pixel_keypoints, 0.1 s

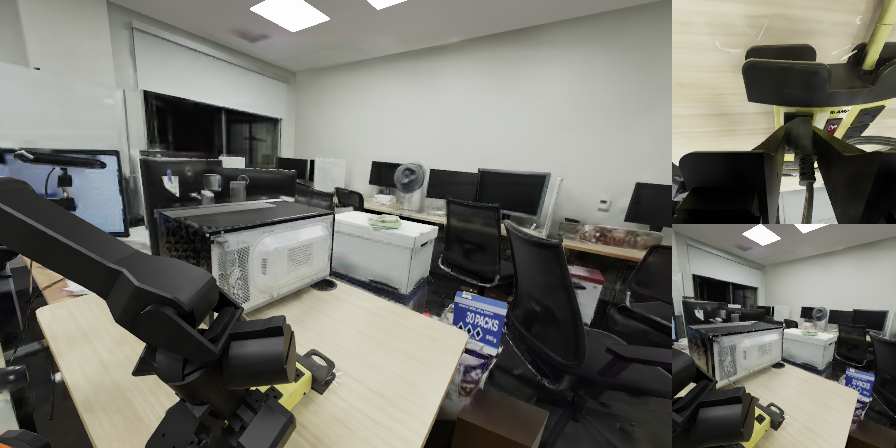R -133 278 392, 8 77 63, -83 -30 47, 18. Camera 431, 7 -97 -24

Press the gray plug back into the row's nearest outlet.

R380732502415789512406776490
